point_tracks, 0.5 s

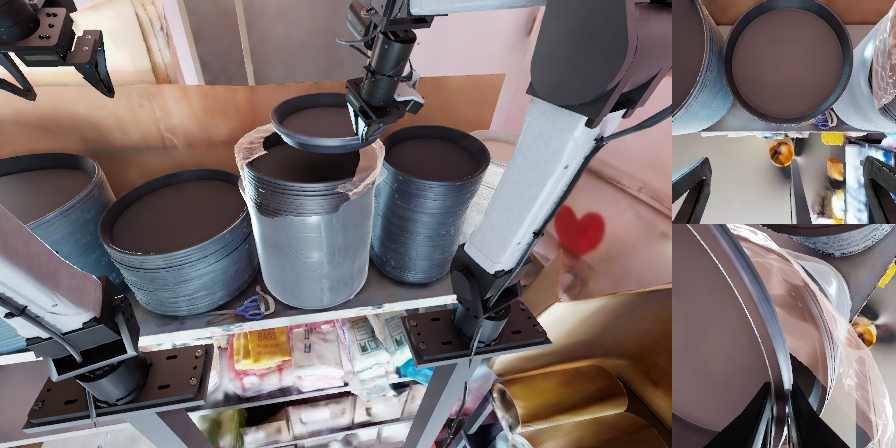R 53 -175 592, -18 50 84, 49 79 -37, 12. L -374 -188 422, -9 39 92, 99 -9 14, 98. Camera 697, 0 -78 -62
0: (382.3, 78.2, 0.491)
1: (358.9, 128.6, 0.598)
2: (367.5, 139.9, 0.586)
10: (-16.7, -4.9, 0.312)
11: (113.4, 87.3, 0.430)
12: (18.8, 89.8, 0.413)

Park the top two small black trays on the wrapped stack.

0: (357.9, 108.1, 0.534)
1: (336.3, 154.2, 0.632)
2: (342.3, 160.6, 0.626)
